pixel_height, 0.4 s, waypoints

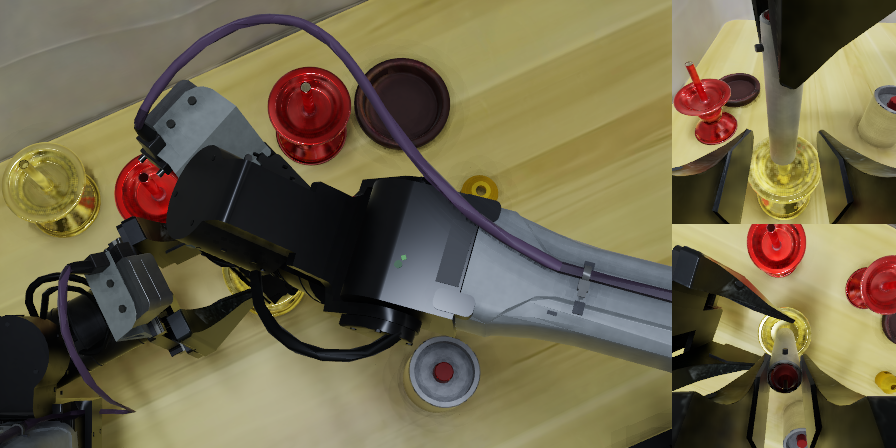R -63 758 176, -48 78 40, 64 0 77, 24. L -74 827 169, 88 -6 47, 47 -1 -88, 52. Camera 958, 0 97 23, 100 0 0

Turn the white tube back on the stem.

R262228198502501499489 L246260131500500500501
